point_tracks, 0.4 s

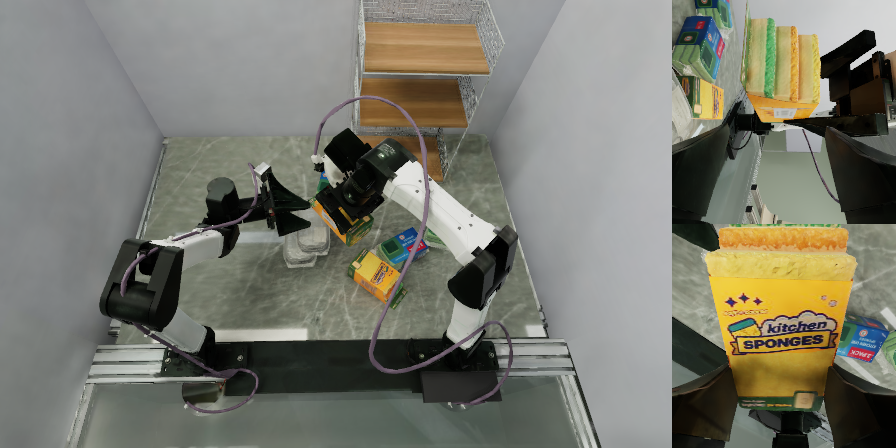R 37 -10 843, -27 28 92, 72 -58 38, 67. L -76 -26 866, 96 -19 19, 8 -47 -88, 85. Camera 951, 1 -51 -86
0: (370.2, 202.1, 0.732)
1: (338.3, 230.5, 0.826)
2: (364.9, 209.0, 0.859)
10: (253.0, 222.8, 0.844)
11: (303.9, 201.6, 0.820)
12: (303.9, 223.6, 0.912)

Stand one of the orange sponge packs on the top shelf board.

0: (370.8, 201.4, 0.734)
1: (342.6, 226.6, 0.834)
2: (364.1, 209.4, 0.859)
10: (253.6, 221.4, 0.842)
11: (304.6, 200.1, 0.818)
12: (304.6, 221.9, 0.910)
